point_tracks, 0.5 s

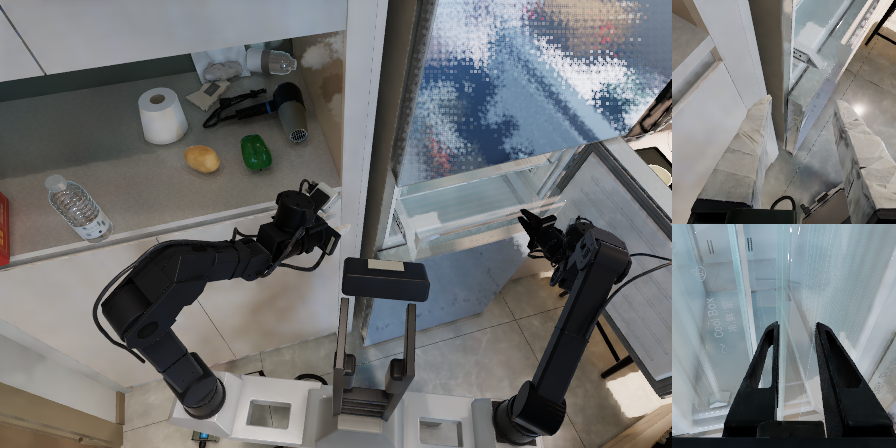R 508 -22 1117, -35 -65 67, 7 70 71, 22. L 4 -4 861, 59 -25 77, 73 57 -38, 39. Camera 1098, 1 -56 -83
0: (554.4, 246.0, 1.036)
1: (525.0, 210.2, 1.102)
2: (521.0, 221.2, 1.132)
10: (300.6, 237.4, 0.769)
11: (348.4, 230.0, 0.850)
12: (327.6, 214.0, 0.873)

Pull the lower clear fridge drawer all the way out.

0: (580.2, 278.8, 0.986)
1: (543.1, 243.7, 1.058)
2: (541.1, 248.7, 1.072)
10: (300.6, 237.2, 0.769)
11: (348.6, 230.0, 0.850)
12: (327.5, 213.8, 0.873)
